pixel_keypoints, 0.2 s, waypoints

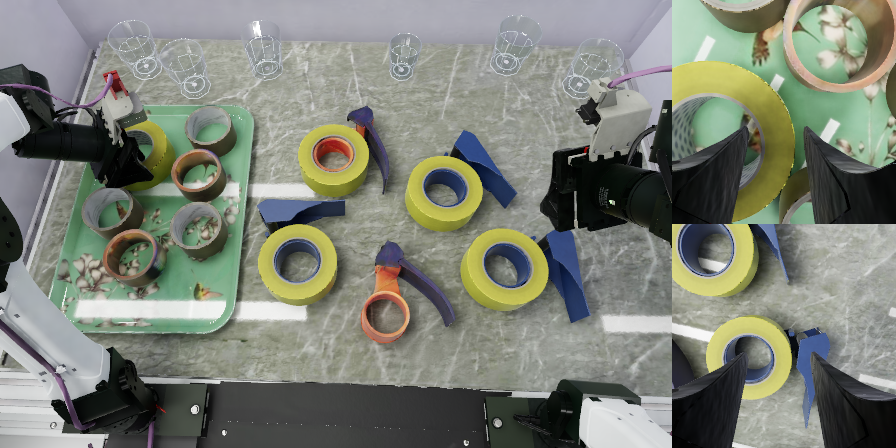R 311 -34 605, -14 -29 95, 97 -22 8, 50. L -341 -106 787, 64 -3 77, 49 79 -37, 44. Camera 731, -2 -40 -92

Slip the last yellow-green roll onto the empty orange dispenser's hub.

R793501500703472501748456500 L236407502313422510307403494
